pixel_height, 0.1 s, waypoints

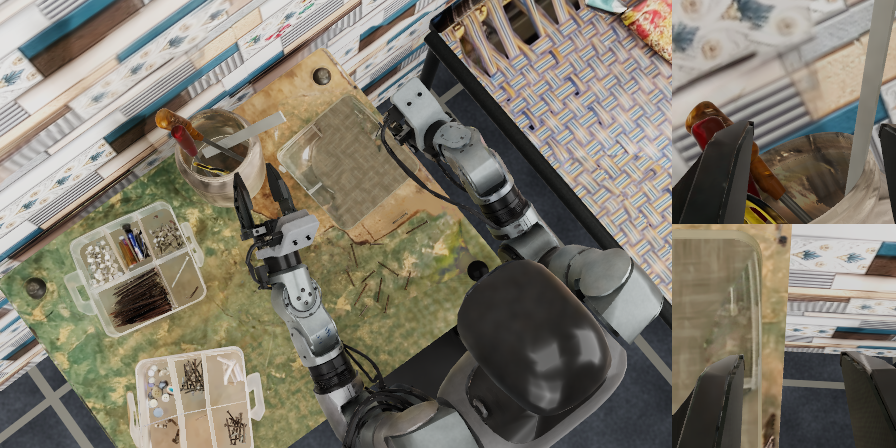R 102 1199 397, -49 69 53, 74 1 67, 31. L -101 1049 262, -30 -19 93, 83 43 36, 42. Camera 1258, 1 98 18, 100 -1 0

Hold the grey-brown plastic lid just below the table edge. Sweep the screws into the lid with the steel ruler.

R392114066502499500499 L256174216504503498499
